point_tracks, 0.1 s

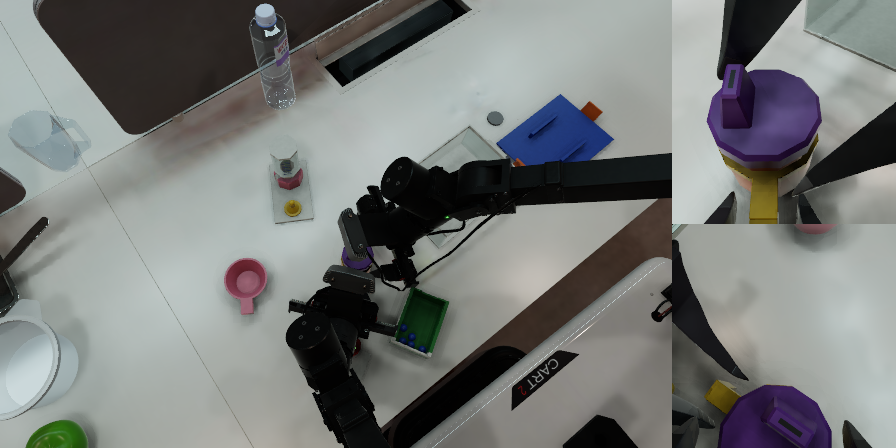R 40 52 741, -61 46 64, -31 -89 34, 71. L 26 101 751, 21 -60 77, 97 23 -9, 29. Camera 772, 0 -37 -93
0: (412.3, 221.6, 0.665)
1: (369.1, 281.0, 0.726)
2: (351.0, 230.8, 0.757)
10: (336.3, 341.3, 0.658)
11: (365.7, 287.5, 0.749)
12: (337.2, 280.5, 0.753)

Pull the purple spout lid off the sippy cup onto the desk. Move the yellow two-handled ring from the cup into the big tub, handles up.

0: (411.7, 221.6, 0.667)
1: (368.4, 279.9, 0.729)
2: (351.3, 230.5, 0.760)
10: (336.5, 341.8, 0.659)
11: (365.4, 287.9, 0.750)
12: (336.9, 281.0, 0.754)
